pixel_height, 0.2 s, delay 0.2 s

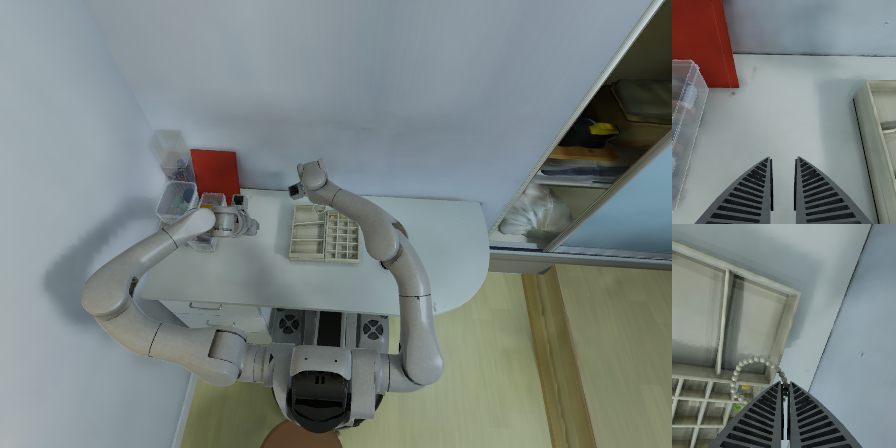R -49 1096 831, 4 92 40, -25 -37 89, 5. L -300 1101 702, 1 87 50, 100 1 -3, 23. Camera 1220, 1 84 55, 100 -1 0

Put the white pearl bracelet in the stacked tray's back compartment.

R309202114501501504495 L252227119500500500501
